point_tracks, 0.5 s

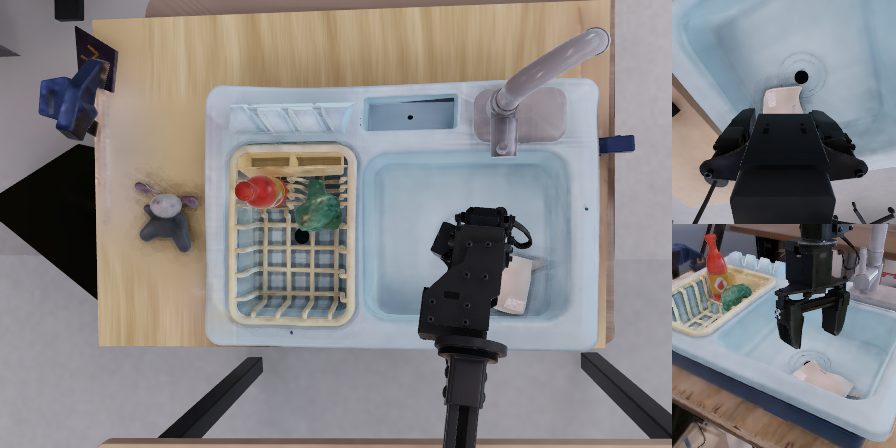R 140 40 650, 22 16 96, 43 -90 5, 55. Camera 739, -12 3 -99
0: (479.5, 250.6, 0.535)
1: (465.3, 301.0, 0.649)
2: (497.5, 230.6, 0.652)

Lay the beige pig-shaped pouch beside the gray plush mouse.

0: (478.4, 254.0, 0.561)
1: (466.5, 302.6, 0.674)
2: (497.3, 233.6, 0.678)
